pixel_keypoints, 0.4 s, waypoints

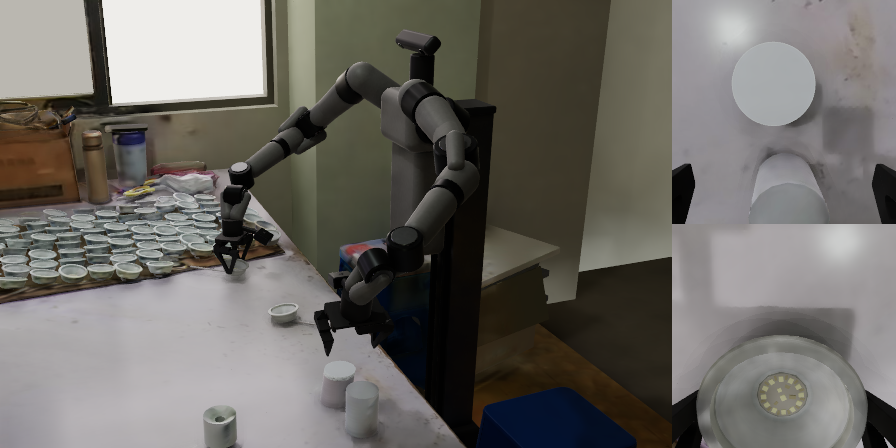R -276 110 2070, 1 94 34, -28 32 -90, 74. L 28 229 1430, -8 79 60, 95 -11 28, 89. Camera 849, 0 -94 -34

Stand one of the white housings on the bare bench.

R395471488403526487391543490 L521612500541675499488688501
